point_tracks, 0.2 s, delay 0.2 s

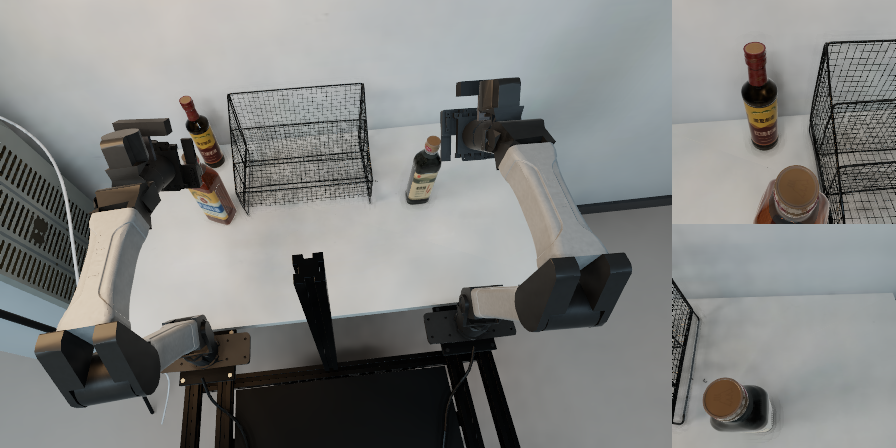R 275 -157 811, -3 -28 96, 100 -7 1, 74. L -338 -113 808, 0 -50 87, 100 -3 -2, 73. Camera 893, -2 -49 -87
0: (482.2, 159.1, 0.696)
1: (438.6, 154.8, 0.811)
2: (480.7, 151.8, 0.812)
10: (160.2, 196.2, 0.703)
11: (203.8, 172.1, 0.807)
12: (162.0, 173.5, 0.808)

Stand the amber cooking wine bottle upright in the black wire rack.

10: (161.6, 200.1, 0.738)
11: (208.1, 167.4, 0.815)
12: (169.1, 162.5, 0.826)
